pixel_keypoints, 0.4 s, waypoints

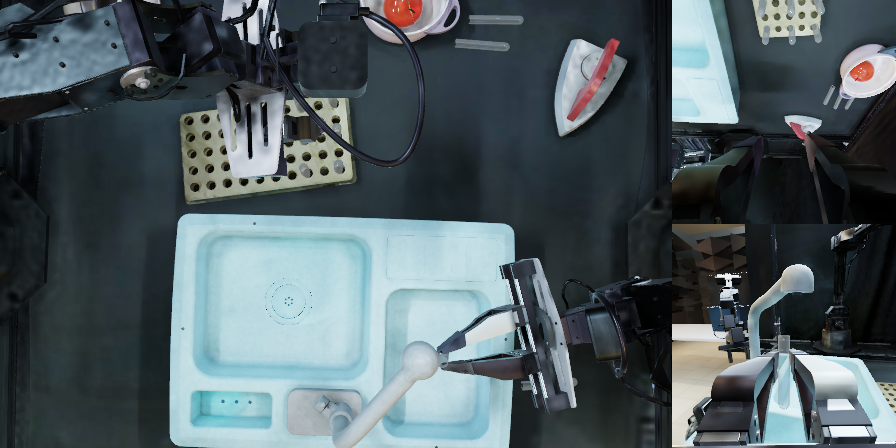R 113 131 652, -96 21 -18, -23 -97 7, 9. L -19 -111 608, 52 1 86, -4 -100 4, 31. Camera 875, 0 -4 -100

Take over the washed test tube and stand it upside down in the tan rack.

R698649495592702486588671484 L398275499481269499485359499
